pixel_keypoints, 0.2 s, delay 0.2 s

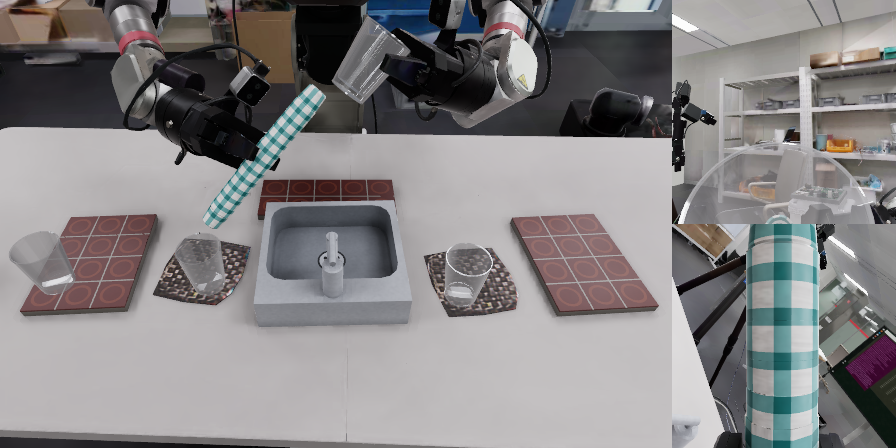R -104 -88 596, 74 43 -52, -50 -17 -85, 32. L 50 -217 569, -81 -5 -58, -43 -63 65, 66. Camera 600, 0 -72 -69

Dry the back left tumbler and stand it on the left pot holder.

R375348494432391470422385516 L596271479525216448543236493
